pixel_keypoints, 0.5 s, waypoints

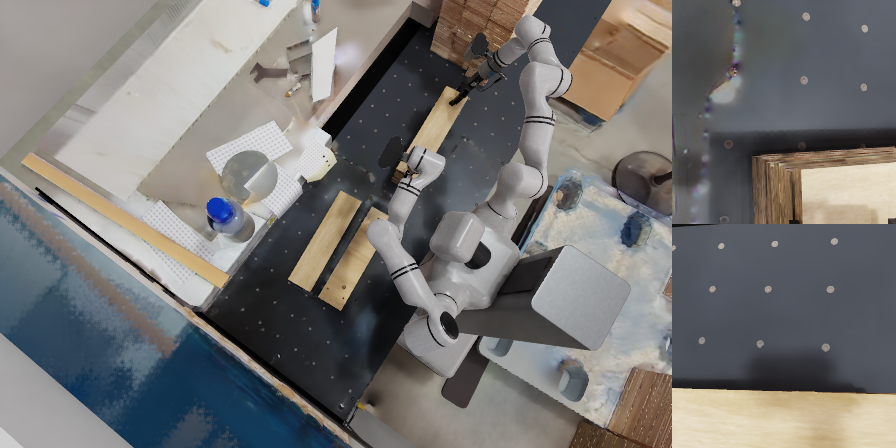R 429 -457 1322, -38 25 89, 43 -80 41, 62. L 259 -193 1254, 12 -9 99, 50 -85 -14, 62. Camera 1306, 0 -24 -97

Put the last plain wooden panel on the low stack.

R645275494616317493623295494 L578416487581403487568434488
